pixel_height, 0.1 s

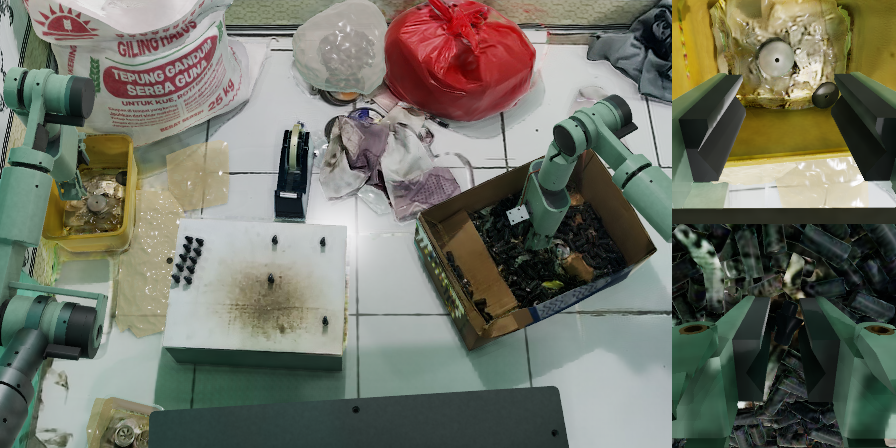R 359 1316 542, 4 100 -6, -24 7 97, 14. L -446 1193 606, -7 99 11, -3 -11 99, 45. Camera 1355, 0 92 40, 100 0 0

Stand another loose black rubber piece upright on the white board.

R529236038500500500494 L080176162500500500502
